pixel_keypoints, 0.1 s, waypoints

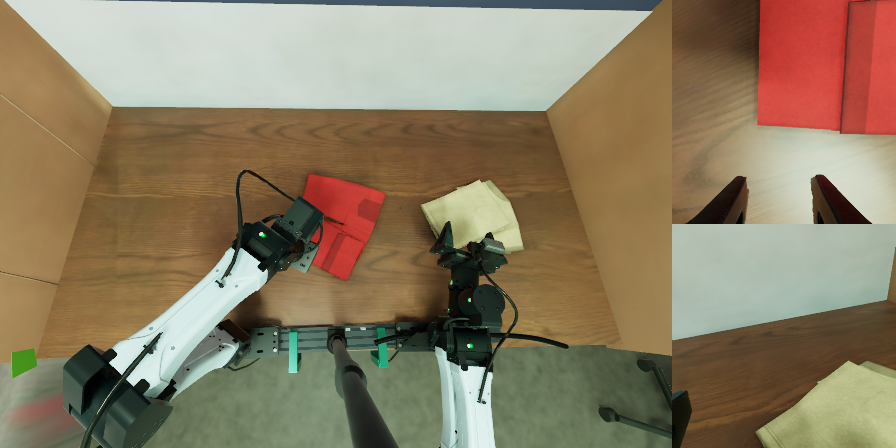R 307 21 625, 21 -89 41, 96 26 8, 99. L -88 64 657, 6 11 99, 90 43 -10, 31. Camera 785, 4 -32 -95

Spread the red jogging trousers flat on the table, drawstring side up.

R630588500 L464542527482547523466536522
